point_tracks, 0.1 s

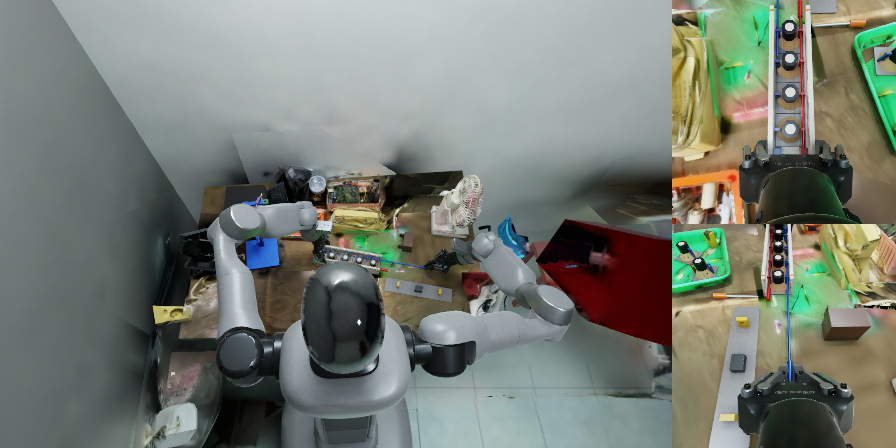R 351 170 1584, -54 31 78, 21 -85 48, 8. L -35 126 1627, 28 52 81, -20 85 -48, 65. Camera 1502, -2 -49 -87
0: (448.4, 260.1, 1.490)
1: (424.8, 270.5, 1.578)
2: (425.6, 264.0, 1.591)
10: (318.1, 240.9, 1.530)
11: (325.1, 264.8, 1.607)
12: (329.6, 246.0, 1.647)

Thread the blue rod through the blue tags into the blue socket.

0: (439.7, 258.7, 1.493)
1: (416.7, 268.3, 1.582)
2: (417.2, 263.7, 1.591)
10: (318.1, 240.8, 1.530)
11: (326.2, 260.1, 1.617)
12: (328.5, 250.4, 1.637)
